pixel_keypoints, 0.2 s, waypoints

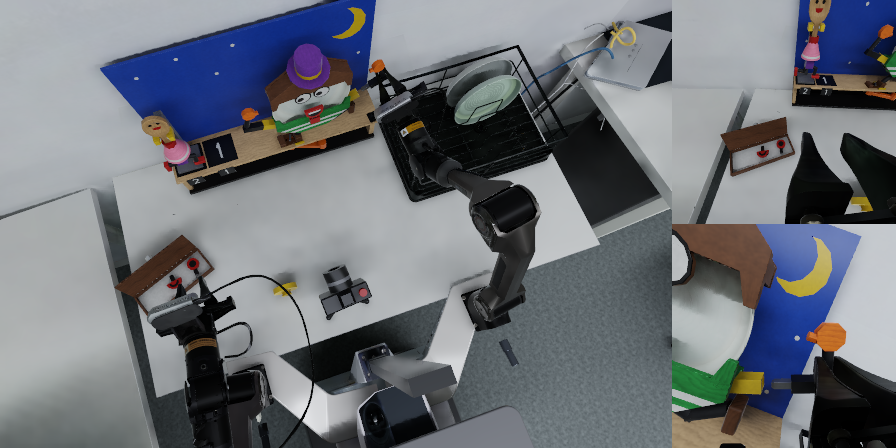R 106 -336 947, -44 -89 10, 86 -45 -25, 11. L -279 122 814, -33 -67 67, 93 -35 11, 35. Camera 1080, 0 -28 -96

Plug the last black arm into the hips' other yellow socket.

R570348497543283498551276501 L365672500372585500343602500
